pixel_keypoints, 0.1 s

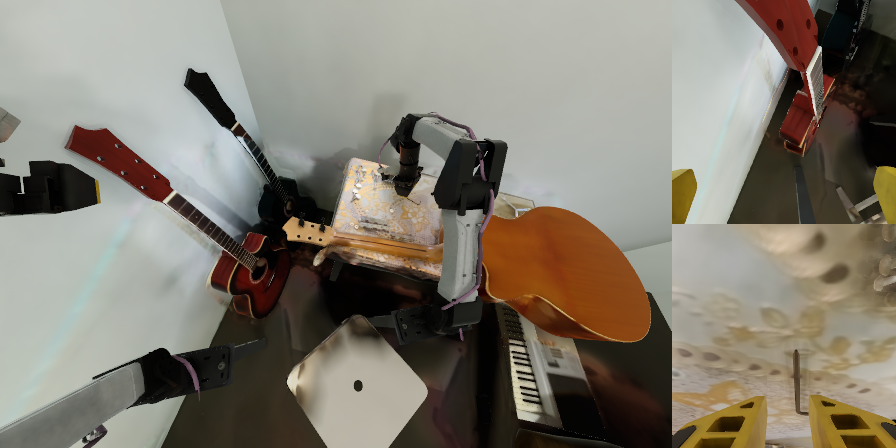R 260 -113 695, 20 66 72, 60 -67 44, 22. L -416 -38 271, -17 1 99, 98 -11 17, 94. Camera 567, 9 -46 -88

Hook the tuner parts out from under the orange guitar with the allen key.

R572408493565457498571444504
